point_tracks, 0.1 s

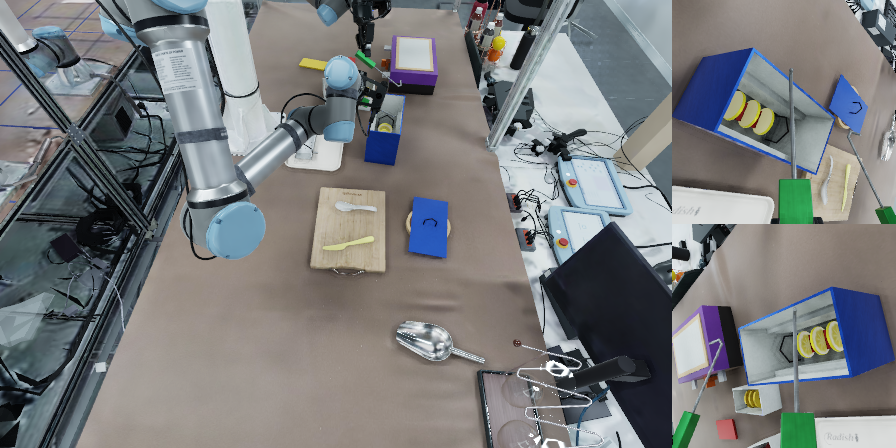R 75 -401 1107, 21 -15 97, -33 92 21, 26. L 111 -615 1252, 10 97 20, 25 17 -95, 26. Camera 994, 1 -57 -82
0: (353.3, 91.0, 0.991)
1: (361.7, 92.1, 1.102)
2: (356.8, 106.4, 1.112)
10: (363.6, 18.6, 1.228)
11: (368.7, 52.8, 1.231)
12: (364.5, 56.6, 1.274)

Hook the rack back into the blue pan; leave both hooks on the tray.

0: (349.8, 95.9, 0.992)
1: (355.6, 100.2, 1.107)
2: (354.6, 106.7, 1.110)
10: (360.9, 19.3, 1.237)
11: (363.7, 54.5, 1.252)
12: (362.9, 56.0, 1.272)
